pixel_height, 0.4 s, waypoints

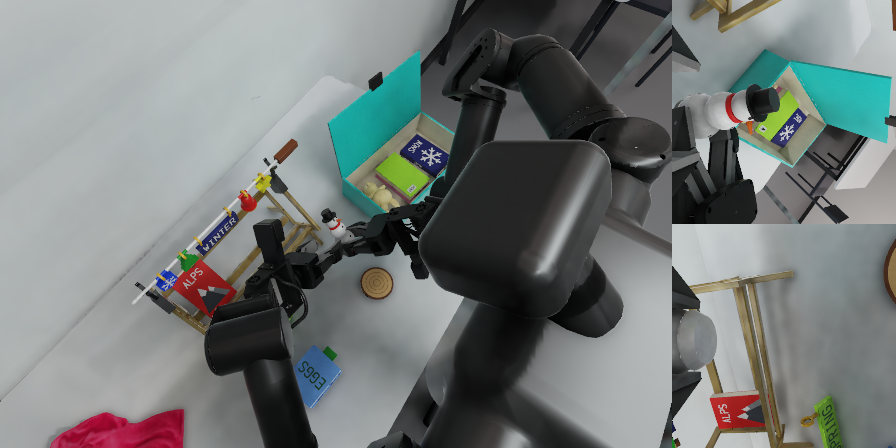R 24 785 339, -77 62 13, -39 -31 -87, 47. L -22 741 305, 49 50 72, 84 -49 -24, 60. Camera 989, 0 90 44, 100 0 0

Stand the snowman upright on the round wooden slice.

R344244202500499504491 L326246248500500500501
